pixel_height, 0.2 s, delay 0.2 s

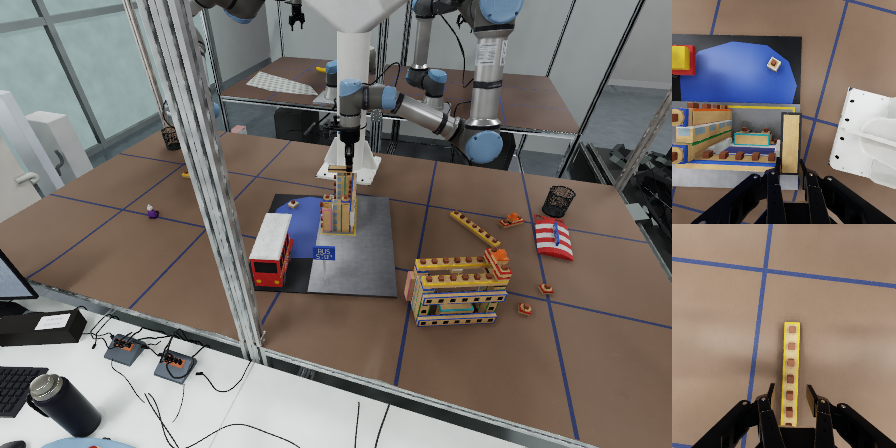R -610 777 1397, 1 100 0, -21 0 -98, 53. L 52 672 1196, 1 100 -1, 8 1 100, 31. Camera 842, 0 62 78, 100 0 0

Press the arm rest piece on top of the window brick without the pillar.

R202166065500500500501 L350168165500500500470
